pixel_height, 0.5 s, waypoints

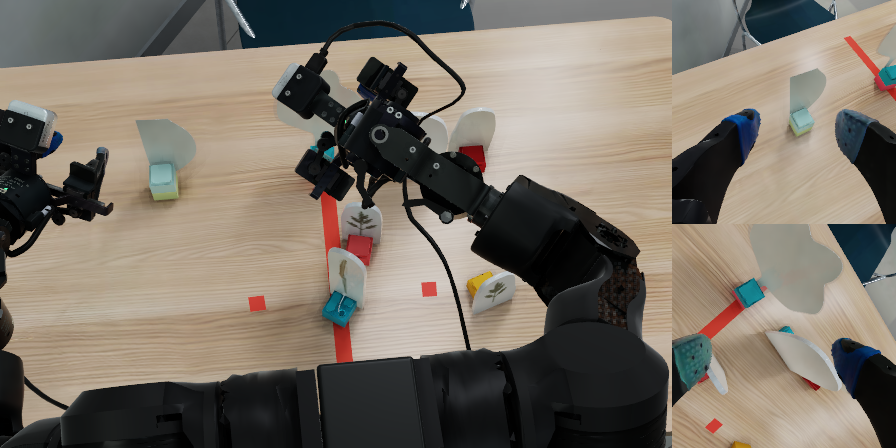R 8 918 578, -19 79 58, 56 -40 72, 76. L -281 901 538, 31 47 83, 94 0 -35, 51. Camera 1120, 0 90 44, 100 0 0

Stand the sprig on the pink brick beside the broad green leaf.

R357175163477563511501 L079147219500500500501
